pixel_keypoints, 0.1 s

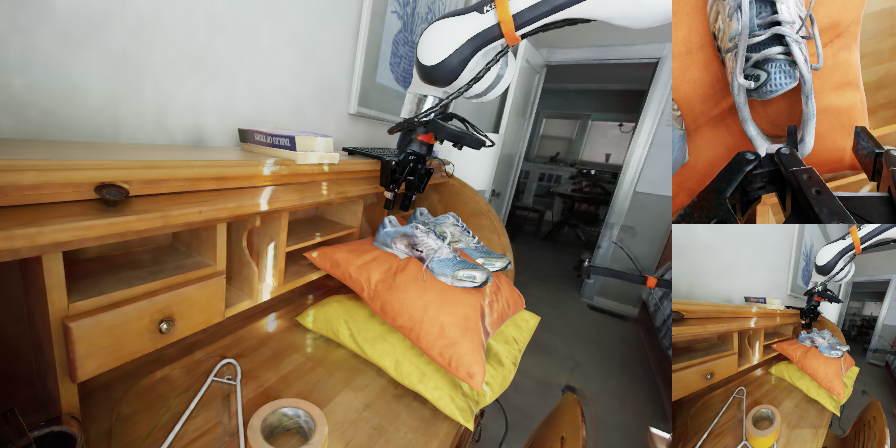R 127 -38 683, -23 94 26, -78 -1 -62, 42. Camera 472, 11 -96 -27

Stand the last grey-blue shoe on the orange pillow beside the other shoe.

R602341456599436474566427435
